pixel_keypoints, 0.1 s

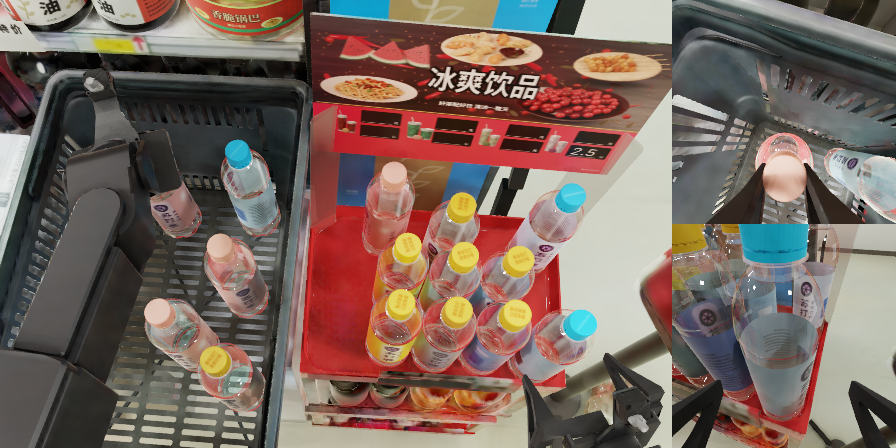R 271 175 752, -24 -70 67, 97 -22 11, 99. L -232 -74 774, -12 -20 97, 97 -25 7, 28. Camera 870, 0 -40 -92

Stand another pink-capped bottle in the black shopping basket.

R787865500686742500777707500 L288429511317409508300415511
